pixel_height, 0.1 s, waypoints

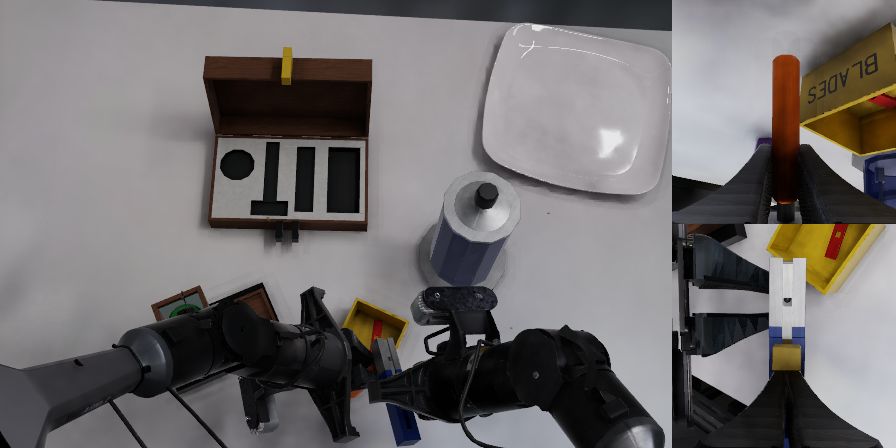R 74 853 169, -46 88 7, 88 45 13, 0. L 36 907 204, 64 77 3, -22 14 97, 14. Camera 985, 0 92 39, 100 0 0

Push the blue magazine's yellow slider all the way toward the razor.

R412402134501502500500 L368372078500501500486
